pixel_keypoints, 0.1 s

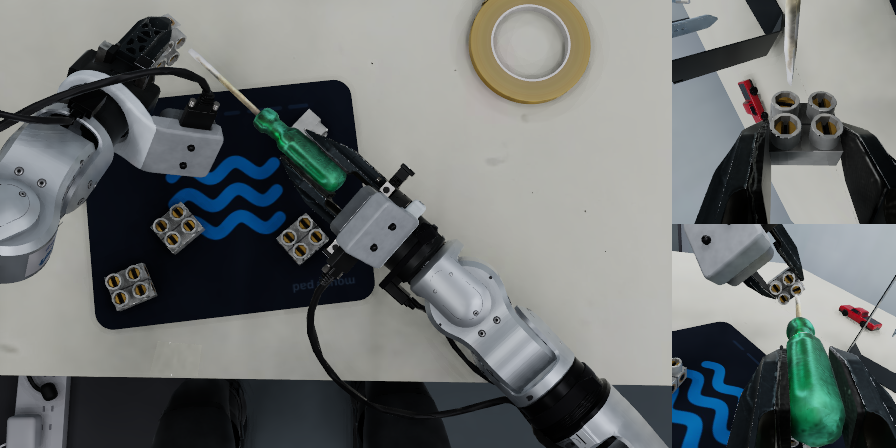R -26 -58 633, -74 -67 9, 65 -74 -15, 23. L -149 -147 645, 25 -65 72, -43 59 68, 36. Camera 728, 4 -14 -99

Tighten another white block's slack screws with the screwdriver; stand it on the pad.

R578542499460408504471383494 L250356500317249481323221519
